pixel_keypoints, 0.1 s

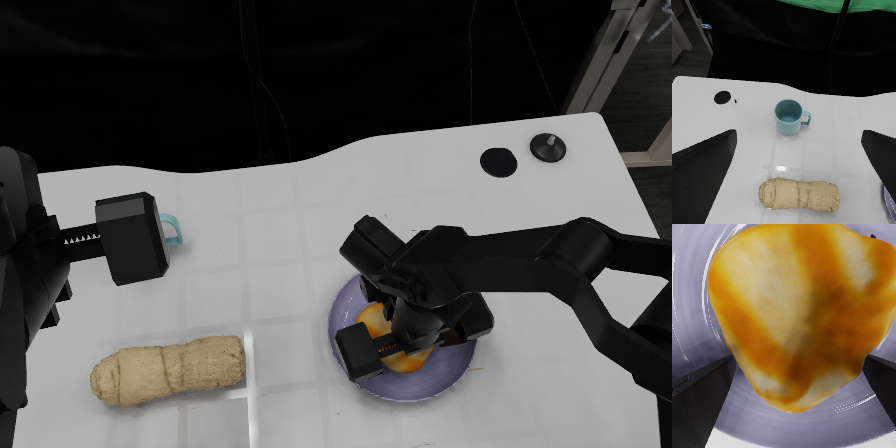R 93 166 814, -1 52 86, 93 -30 19, 86. L -232 5 518, -19 -29 94, 97 -20 14, 86. Camera 801, 0 -52 -85

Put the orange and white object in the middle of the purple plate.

R583638500534713500609671500 L242625573324527556218564565
